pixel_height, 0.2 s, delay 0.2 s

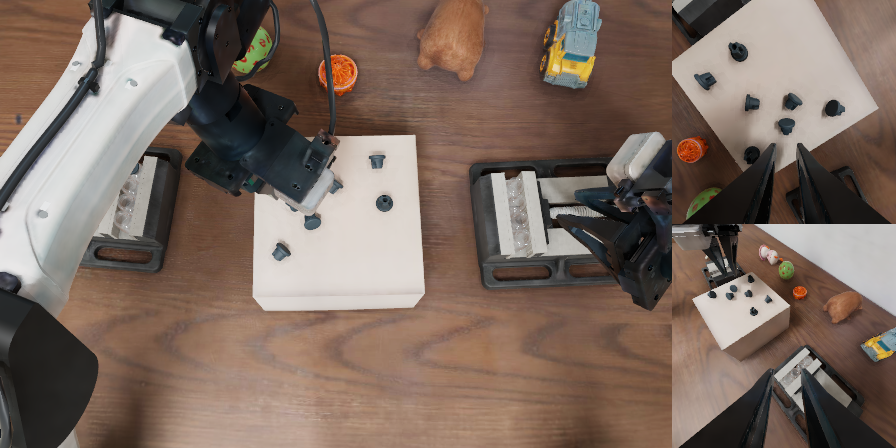R 219 509 155, -60 61 51, 65 0 76, 27. L -66 570 206, 29 94 -18, -54 0 -84, 21. Camera 712, -1 96 27, 100 1 0

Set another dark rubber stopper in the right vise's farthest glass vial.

R579211203500500500501 L279189131500500500501
